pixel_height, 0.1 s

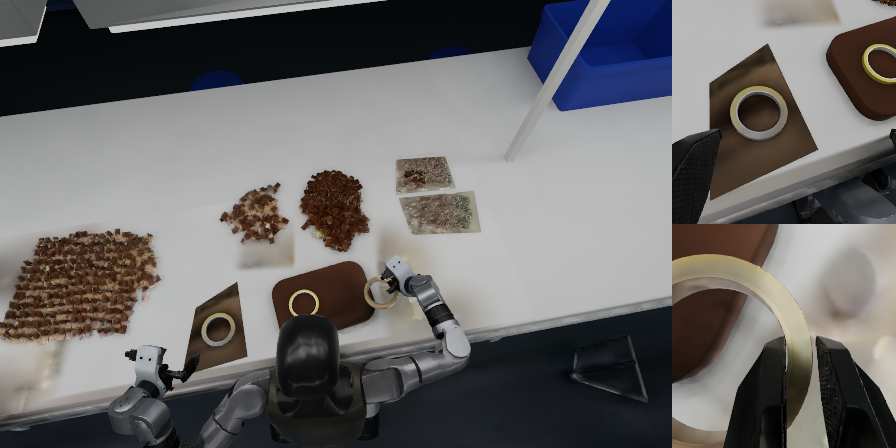R 150 1135 433, -40 81 42, 75 2 67, 13. L -371 945 188, 22 62 75, 98 -14 -17, 82. Camera 1217, -1 87 49, 100 1 0

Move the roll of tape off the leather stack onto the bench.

R411286083504498502487 L180353272500500500500
